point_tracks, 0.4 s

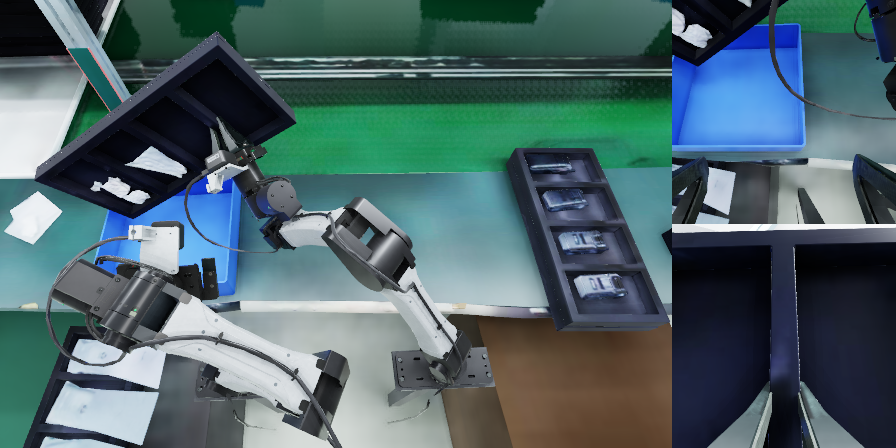R -226 -187 720, -47 -86 -22, 86 -39 -34, 16. L -268 75 650, -11 -26 96, 99 -6 9, 98. Camera 859, 1 -50 -86
0: (250.6, 181.3, 0.746)
1: (210.9, 130.7, 0.726)
2: (225.2, 121.7, 0.714)
10: (156.4, 298.2, 0.535)
11: (215.9, 264.9, 0.655)
12: (145.3, 269.6, 0.644)

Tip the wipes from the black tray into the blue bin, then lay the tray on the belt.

0: (246.5, 166.2, 0.763)
1: (196.1, 124.8, 0.712)
2: (202.6, 118.7, 0.703)
10: (156.4, 298.1, 0.535)
11: (215.9, 264.8, 0.655)
12: (145.3, 269.5, 0.644)
